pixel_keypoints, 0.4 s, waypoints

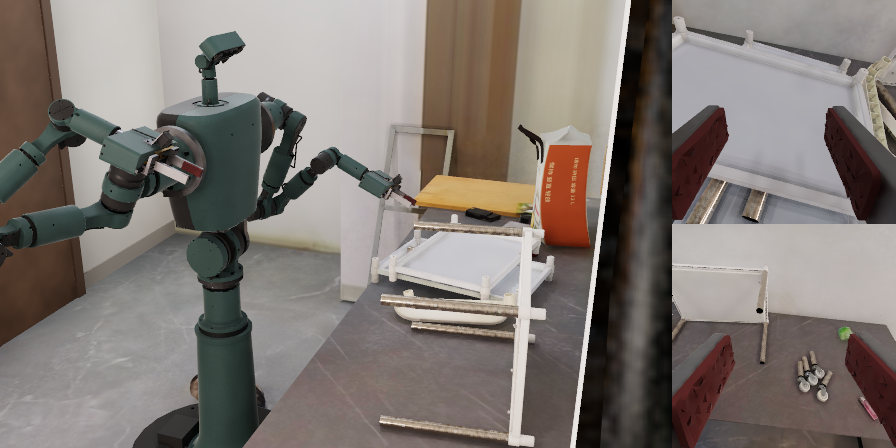R -274 -93 1428, 89 43 -13, -26 26 -93, 52. L 217 -64 2263, 82 52 -23, -35 13 -93, 45. Camera 929, 0 -94 -34

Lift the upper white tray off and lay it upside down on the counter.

R353419493419432491407470511 L553433510571483513583474503
